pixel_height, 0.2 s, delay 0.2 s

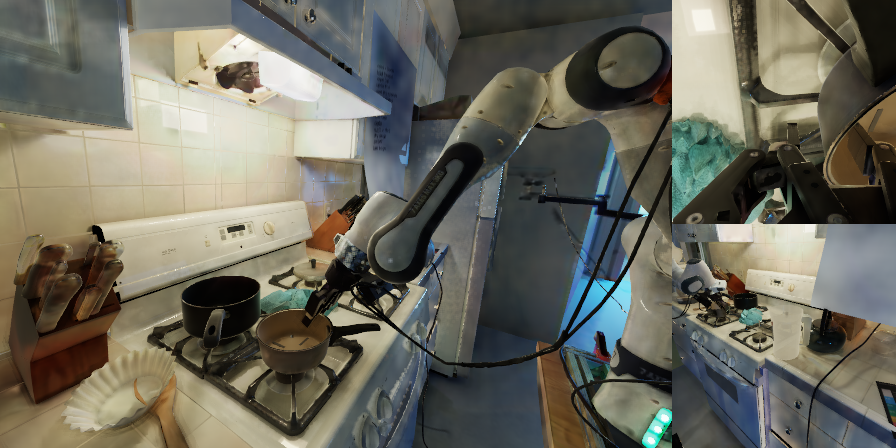R -33 352 584, -47 88 7, -46 -18 -87, 42. Camera 413, 1 20 98, 100 -6 0

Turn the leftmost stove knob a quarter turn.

R339296132512483490499
